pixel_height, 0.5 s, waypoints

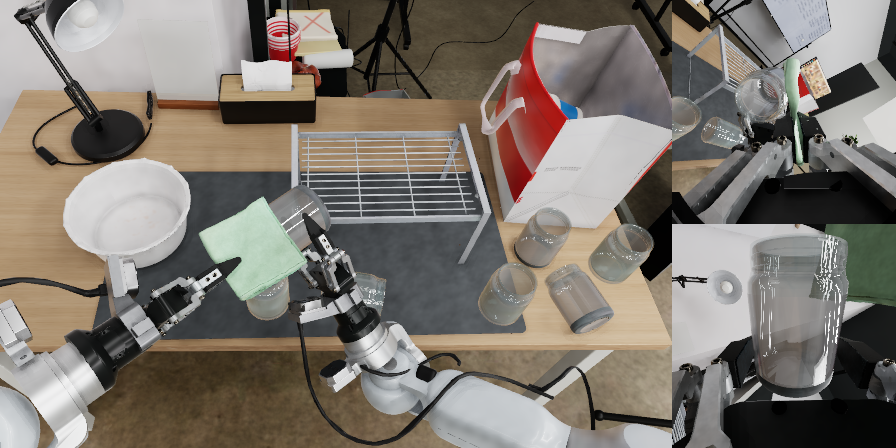R -33 576 418, -52 -64 56, 44 -77 -47, 75. L -101 528 316, 67 15 72, 41 -89 -20, 7. Camera 857, 3 81 58, 100 -4 0

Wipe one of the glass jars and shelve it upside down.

R298226281514493510460 L232263326471493470493
